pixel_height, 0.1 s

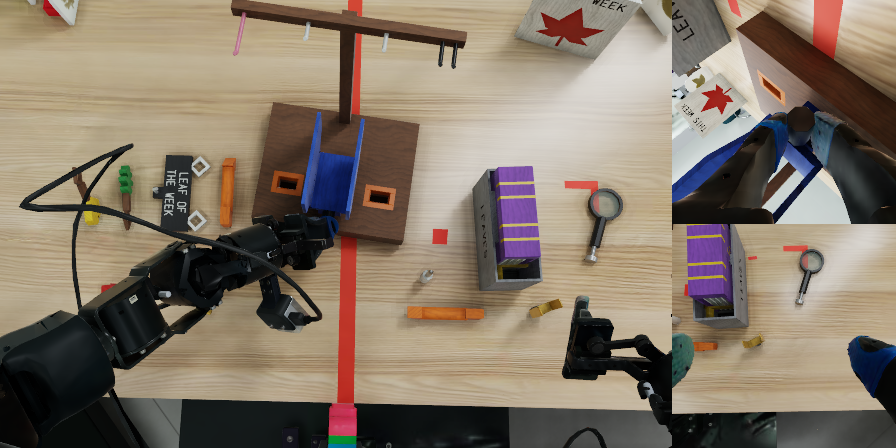R 281 618 57, 3 77 64, 100 0 -4, 95. L -11 765 167, 68 61 40, -70 70 12, 15. Camera 822, 0 98 22, 100 0 0

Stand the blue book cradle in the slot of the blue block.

L326226054499500501485
